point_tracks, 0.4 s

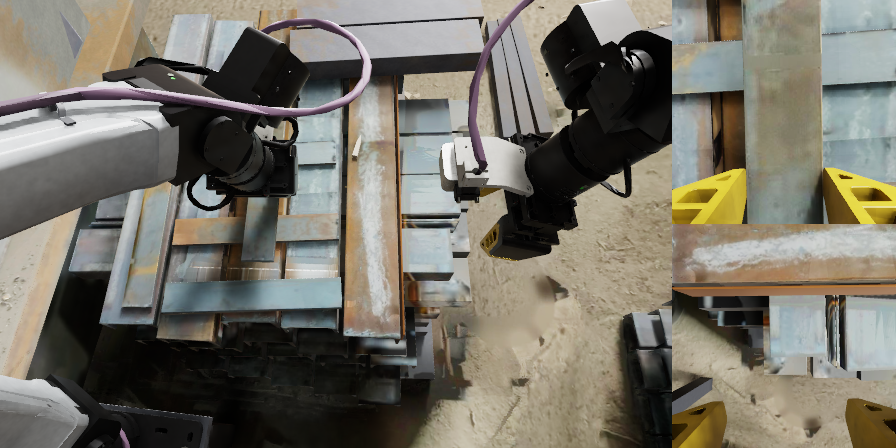R 170 -10 494, -36 40 84, 2 -90 43, 61. L -93 -62 566, 4 3 100, 100 0 -4, 39. Camera 554, -5 -41 -91
0: (575.1, 159.8, 0.393)
1: (492.4, 248.8, 0.476)
2: (482.8, 184.1, 0.511)
10: (240.3, 159.1, 0.446)
11: (286.8, 175.6, 0.565)
12: (241.3, 175.7, 0.567)

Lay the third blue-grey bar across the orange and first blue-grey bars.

0: (575.2, 159.8, 0.392)
1: (492.6, 249.4, 0.476)
2: (482.9, 183.8, 0.511)
10: (274.7, 159.7, 0.464)
11: (295.5, 171.9, 0.584)
12: (280.4, 172.6, 0.584)
